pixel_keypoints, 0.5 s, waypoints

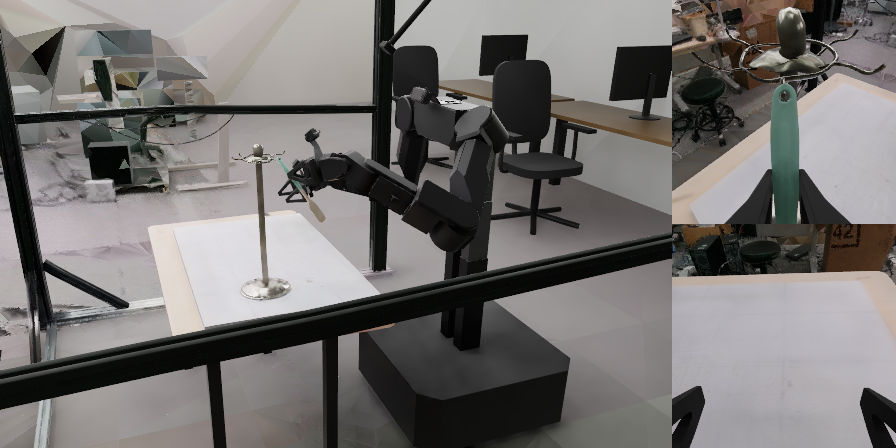R -186 -101 2209, -87 45 -19, -35 -29 89, 99. L -116 -134 1631, -86 13 49, 45 -29 85, 16. Camera 802, 0 -94 -34

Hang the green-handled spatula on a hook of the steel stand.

R478437500454465500445453500 L491447516454433503450435512
